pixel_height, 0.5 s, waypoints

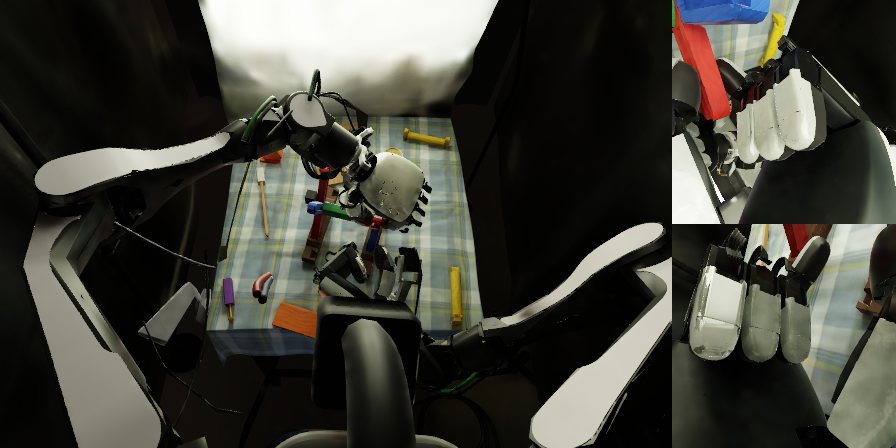R 54 683 344, 18 64 75, 97 0 -23, 31, tips 44 101 68, 46 43 73, 24 75 6, 38 73 -9, 50 73 -26. L 75 650 378, -14 90 -41, 96 2 -27, 11, tips 39 -91 70, 39 -52 71, 23 -73 11, 38 -73 -4, 48 -73 -18. Camera 755, 1 86 50, 100 -1 0

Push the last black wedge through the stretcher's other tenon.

R373279077471452456506 L378225106500501500489t500500500i500500500m500500500
